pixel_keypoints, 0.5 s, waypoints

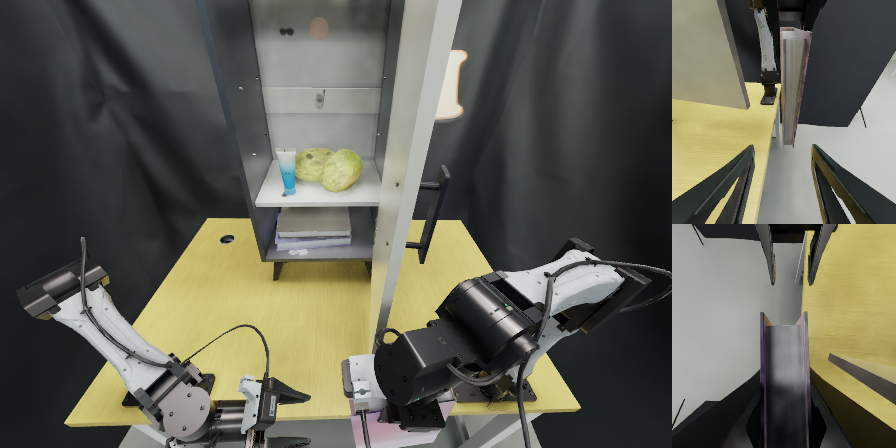R 74 288 404, -40 75 53, -10 -61 79, 32. L -59 341 447, 98 11 19, 8 60 -80, 60. Camera 723, 0 -79 -61

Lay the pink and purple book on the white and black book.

R583728461532786493530763433 L397800490468841495470763484
